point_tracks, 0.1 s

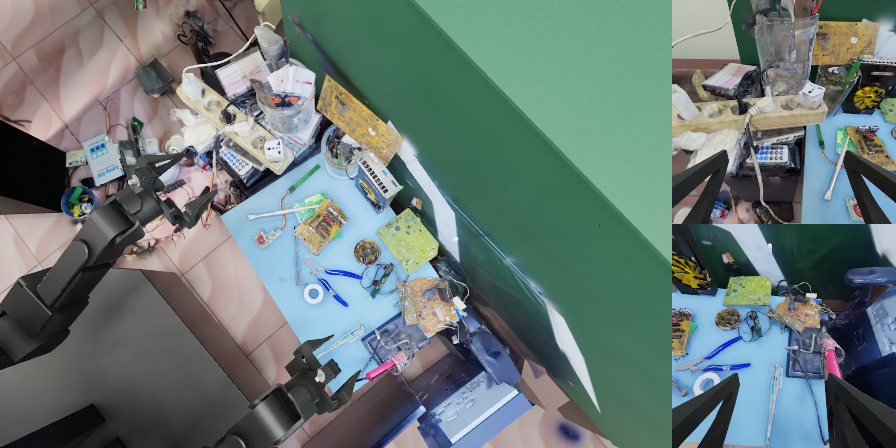R 11 248 730, 67 -35 65, 62 75 -23, 76. L -274 -94 760, 69 -58 44, 69 72 -12, 99. Camera 933, 0 -16 -99
0: (294.6, 398.0, 0.652)
1: (326.2, 335.6, 0.741)
2: (358.2, 378.4, 0.719)
10: (139.4, 210.4, 0.707)
11: (215.2, 197.3, 0.753)
12: (175.8, 154.2, 0.767)

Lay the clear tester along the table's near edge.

0: (288.7, 383.5, 0.652)
1: (322.2, 330.8, 0.751)
2: (348.4, 368.2, 0.728)
